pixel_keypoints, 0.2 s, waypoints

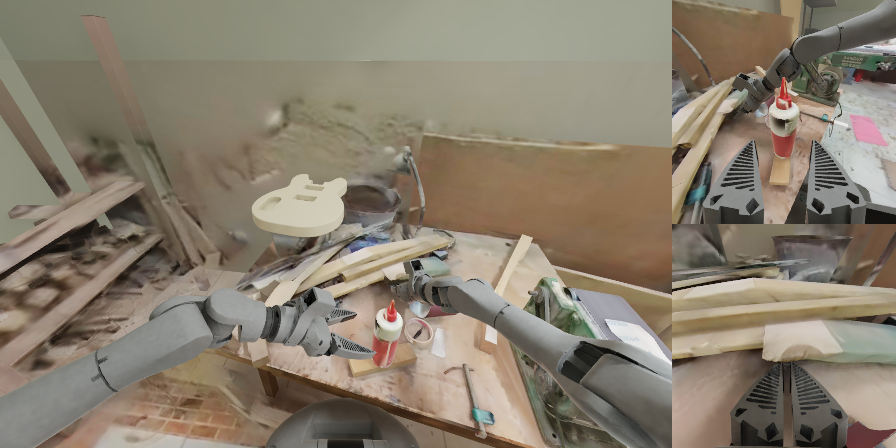R 228 243 953, -20 20 96, 96 -15 23, 11. L 60 271 610, 78 33 54, 33 52 -79, 99. Base. Camera 740, 0 -84 -55

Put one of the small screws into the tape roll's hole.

R574595501553595500563591502 L485655501536699494514633505 B500500500
